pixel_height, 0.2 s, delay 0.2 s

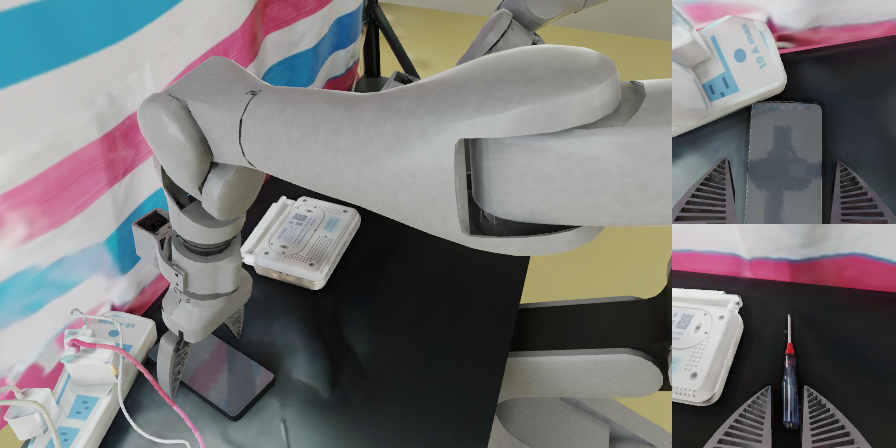R 54 644 876, -55 83 12, 23 1 97, 29. L -175 643 507, -17 98 12, 60 1 80, 103. Camera 664, 0 64 77, 100 0 0

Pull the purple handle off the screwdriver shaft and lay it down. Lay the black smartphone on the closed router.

R367186020501500501489 L204359016500501499487
